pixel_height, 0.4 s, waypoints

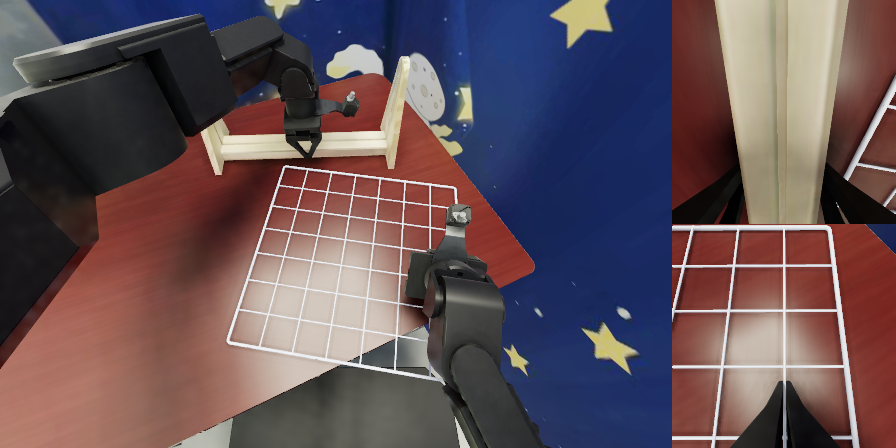R 162 462 201, 10 76 64, 99 0 -16, 2. L -59 459 468, 4 100 0, 5 0 -100, 52. Base. Camera 476, 0 86 51, 100 0 0

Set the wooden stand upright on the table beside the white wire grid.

R432261013500500500498 L308145017500500500520 B500500500
